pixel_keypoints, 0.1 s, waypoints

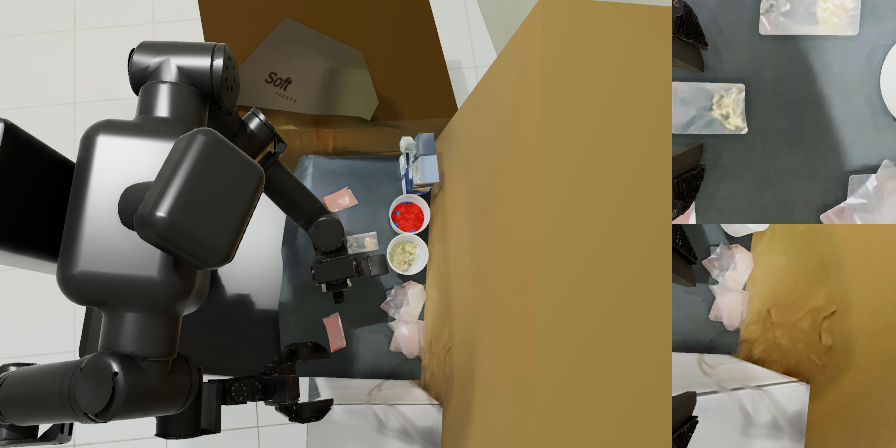R -3 327 1135, 81 7 58, 7 98 -21, 82. L -2 151 1423, 1 20 98, 19 96 -20, 60. Camera 1436, 0 -20 -98

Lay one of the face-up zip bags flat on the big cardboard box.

L499577502502604503496564501
